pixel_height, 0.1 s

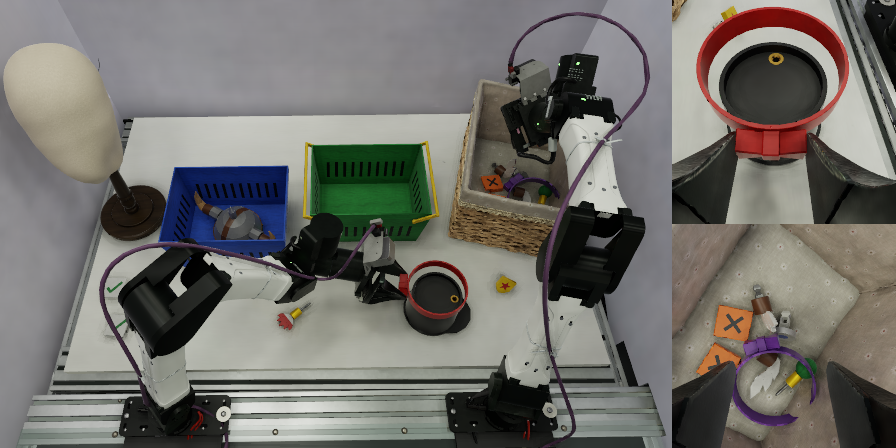R 404 731 680, -3 73 68, 91 -26 33, 64. L 124 825 381, 98 19 -10, -10 -1 -100, 46. Camera 941, 0 85 53, 100 0 0

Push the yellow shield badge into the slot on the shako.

R535131235503503501501 L404284112500504500455
